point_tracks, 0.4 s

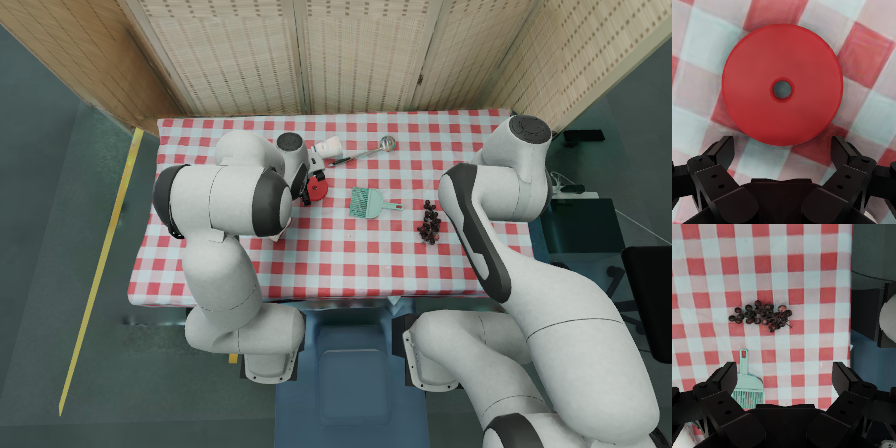R 316 -50 861, -2 33 94, -7 94 -33, 85. L -123 -113 1197, 0 32 95, 37 88 -30, 85. Camera 1110, 0 -32 -95
0: (477.8, 184.0, 0.748)
1: (457.3, 186.3, 0.878)
2: (459.5, 223.7, 0.843)
10: (298.2, 177.2, 1.083)
11: (306.8, 205.0, 1.181)
12: (296.9, 180.2, 1.213)

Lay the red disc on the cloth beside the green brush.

10: (304.2, 175.4, 1.086)
11: (312.2, 203.3, 1.184)
12: (302.2, 178.5, 1.215)
